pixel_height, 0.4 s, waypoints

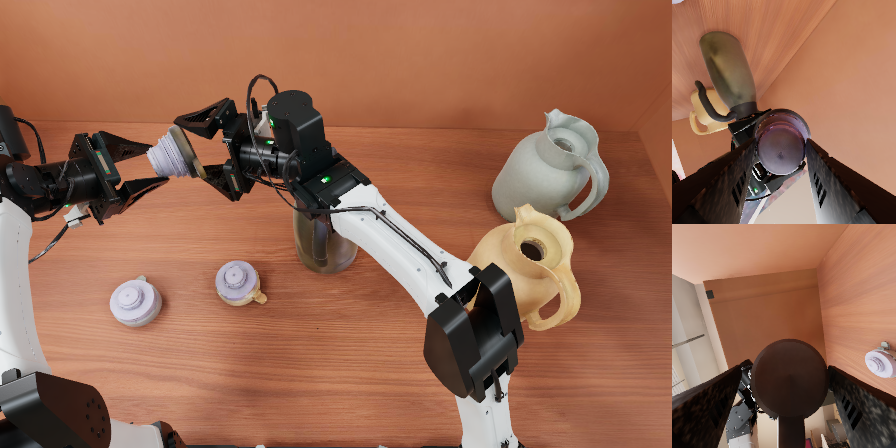R -199 505 416, -96 14 25, 9 98 -19, 93. L -257 508 384, 66 45 60, -47 -38 80, 48. Camera 840, 2 87 50, 100 -2 0

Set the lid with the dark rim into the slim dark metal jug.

R195150331498500499501 L152165332500500500476
